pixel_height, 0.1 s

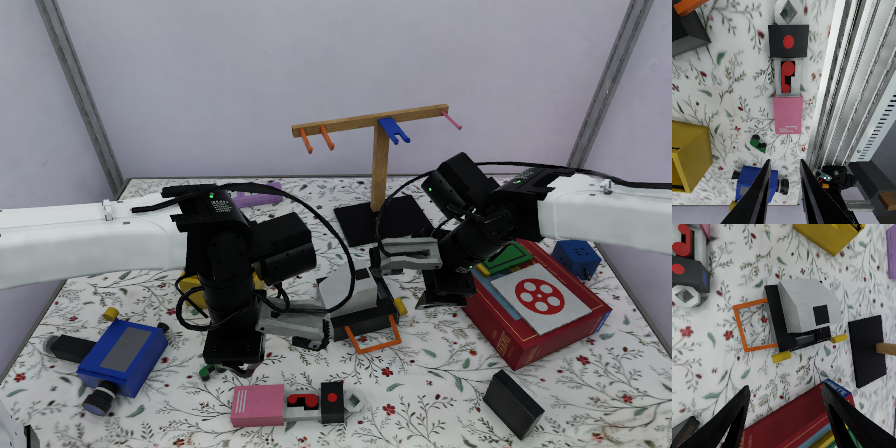R 122 517 451, -39 89 24, -9 -30 95, 69. L -130 519 320, -2 100 -1, 3 -1 -100, 30. Camera 647, -1 65 76, 100 1 0

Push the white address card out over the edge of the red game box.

R446276132502499482501 L271371104501498498501
